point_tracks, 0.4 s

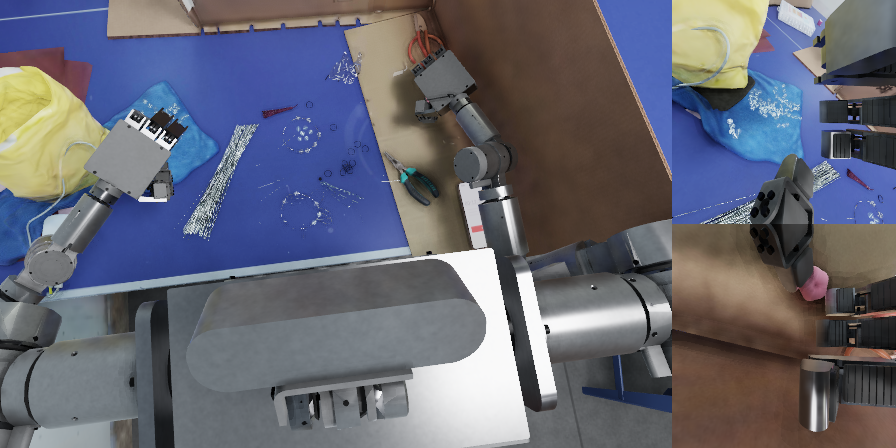R 245 -321 954, 25 6 97, 1 100 -6, 19, tips -59 -76 128, -65 -107 130, -35 -109 117, -5 -90 64. L -348 -145 778, -16 -3 99, 13 -99 0, 22, tips -57 92 119, -57 117 115, -34 140 123, -11 105 32. Camera 910, 0 -17 -99
0: (434.5, 73.6, 0.838)
1: (434.3, 87.2, 0.955)
2: (434.6, 102.4, 0.952)
3: (-0.059, -0.076, 0.128)
4: (-0.065, -0.107, 0.130)
5: (-0.035, -0.109, 0.117)
6: (-0.005, -0.090, 0.064)
10: (144.3, 141.3, 0.659)
11: (165.6, 142.1, 0.778)
12: (162.9, 162.6, 0.778)
13: (-0.057, 0.092, 0.119)
14: (-0.057, 0.117, 0.115)
15: (-0.034, 0.140, 0.123)
16: (-0.011, 0.105, 0.032)

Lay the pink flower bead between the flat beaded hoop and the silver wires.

0: (440.4, 65.5, 0.802)
1: (439.2, 80.4, 0.919)
2: (439.4, 96.0, 0.917)
3: (-0.059, -0.075, 0.129)
10: (144.4, 141.4, 0.659)
11: (165.7, 141.9, 0.778)
12: (162.9, 163.0, 0.778)
13: (-0.057, 0.092, 0.118)
14: (-0.057, 0.117, 0.114)
15: (-0.033, 0.140, 0.123)
